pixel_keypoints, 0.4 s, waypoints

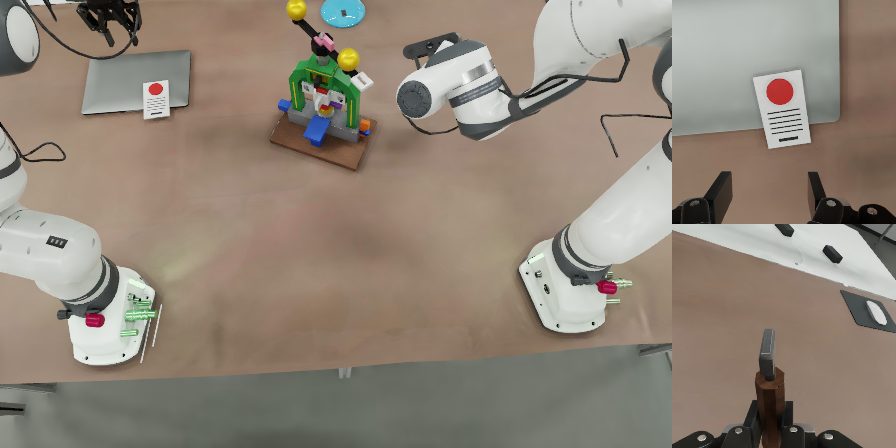R 286 -369 1117, 42 -41 81, 87 -7 -48, 18. L -528 -453 1128, 2 56 83, 100 -1 -2, 56. Camera 1057, -1 -41 -91

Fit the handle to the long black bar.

R584324464573299461581295474 L267158500306228500273229500
